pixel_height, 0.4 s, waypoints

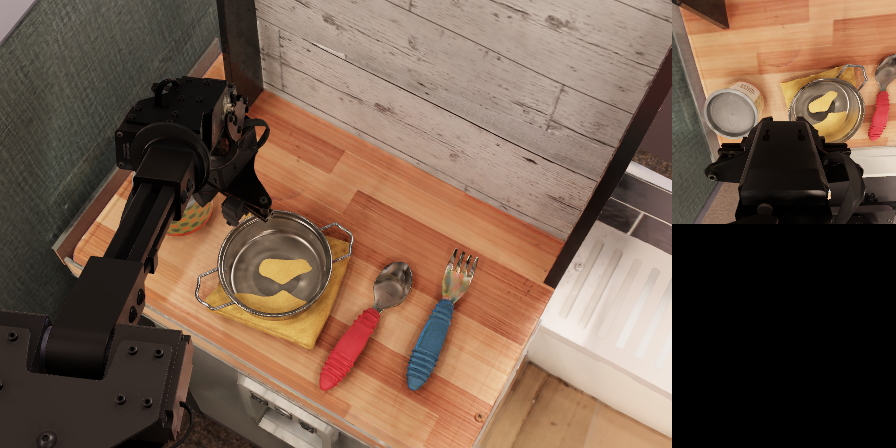R -92 742 352, -1 100 3, 81 2 -58, 21. Camera 835, 0 91 41, 100 0 0

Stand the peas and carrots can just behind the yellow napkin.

R192179085499490500501
